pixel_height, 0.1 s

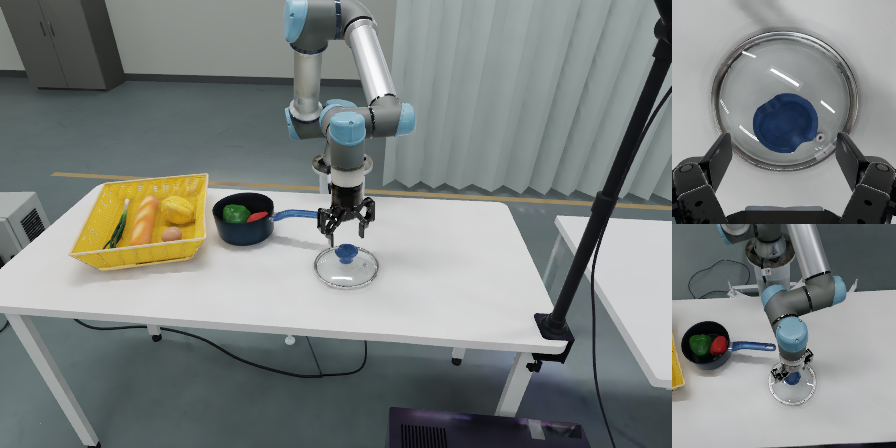R 27 629 868, 0 100 0, 91 0 41, 81. Camera 720, 0 56 83, 100 0 0

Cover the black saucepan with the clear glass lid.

R347241088500500500499
